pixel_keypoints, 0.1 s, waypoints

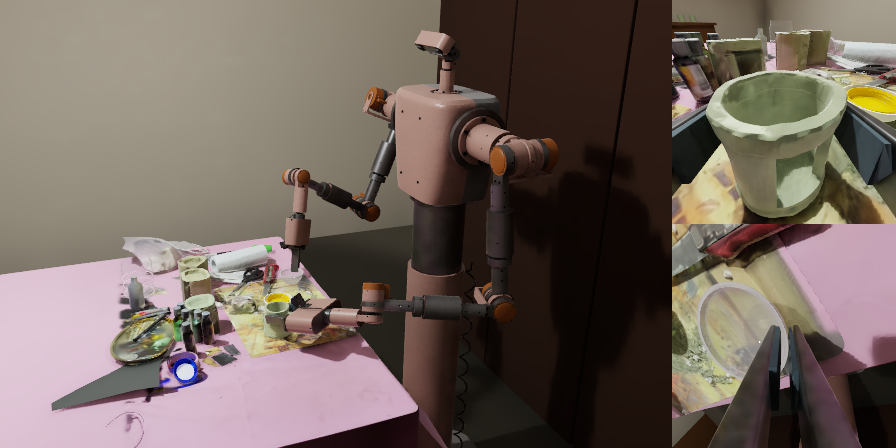R -130 140 2105, -8 100 2, 25 0 97, 5. L -154 240 1769, -84 3 54, 51 -30 81, 69. Camera 892, 0 -94 -34

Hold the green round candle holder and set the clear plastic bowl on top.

R462507496458563498460562494 L480636500451624498434642502
